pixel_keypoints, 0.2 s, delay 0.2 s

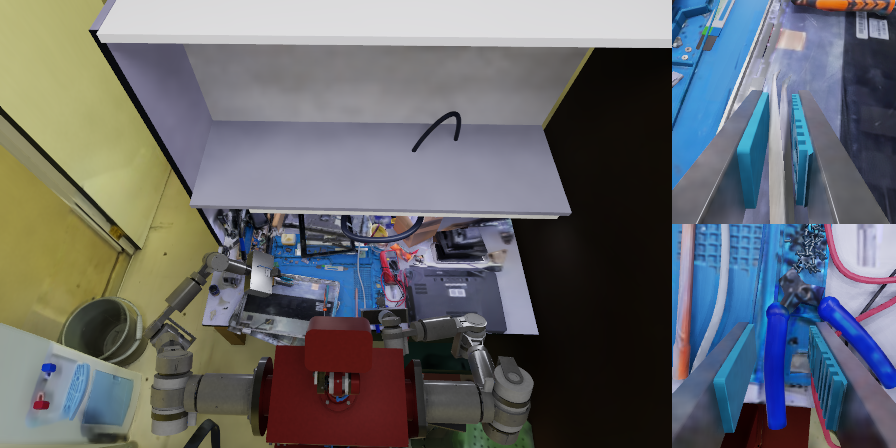R 148 307 1306, 0 15 99, 100 -5 1, 30. L -170 210 1361, 76 32 56, 3 85 -52, 12. Camera 1328, -1 -51 -86

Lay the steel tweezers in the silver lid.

R547636500534632500550631500 L425576505453596503454579508
